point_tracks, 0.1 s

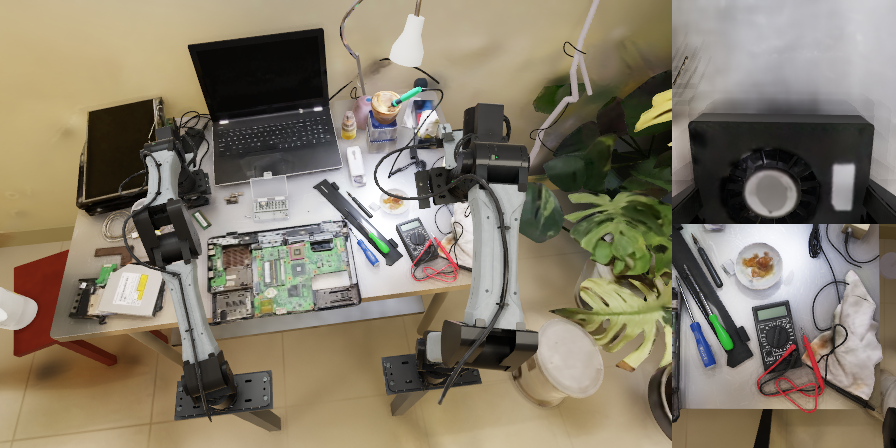R 214 -65 795, -3 6 100, 99 -13 4, 98. L -402 -77 1171, -1 36 93, 97 -23 10, 69. Camera 972, -2 -51 -86
0: (468.5, 180.0, 0.675)
1: (416.6, 194.4, 0.792)
2: (476.3, 186.6, 0.797)
10: (181.0, 177.4, 1.059)
11: (210.8, 193.4, 1.175)
12: (179.6, 200.5, 1.166)

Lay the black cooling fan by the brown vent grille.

0: (468.5, 179.9, 0.675)
1: (416.6, 194.2, 0.792)
2: (476.4, 186.5, 0.797)
10: (177.1, 172.2, 1.035)
11: (200.2, 188.8, 1.151)
12: (183.1, 192.6, 1.146)
